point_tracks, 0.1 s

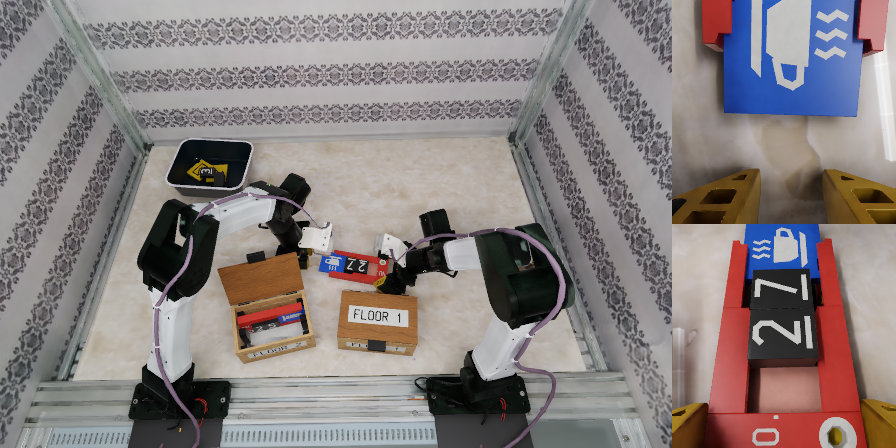R 107 112 978, -73 25 64, 20 -81 54, 70. L -74 86 1006, 34 59 73, -17 80 -57, 28. Camera 893, -3 -56 -83
0: (423.3, 260.8, 0.901)
1: (377.6, 286.8, 0.953)
2: (382.9, 254.2, 1.002)
10: (285.9, 230.3, 0.918)
11: (304.4, 266.6, 0.992)
12: (308.5, 250.3, 1.019)

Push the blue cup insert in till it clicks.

0: (423.3, 260.8, 0.901)
1: (377.9, 284.7, 0.956)
2: (382.5, 256.2, 0.999)
10: (287.1, 231.0, 0.915)
11: (308.1, 266.0, 0.989)
12: (312.3, 250.7, 1.013)
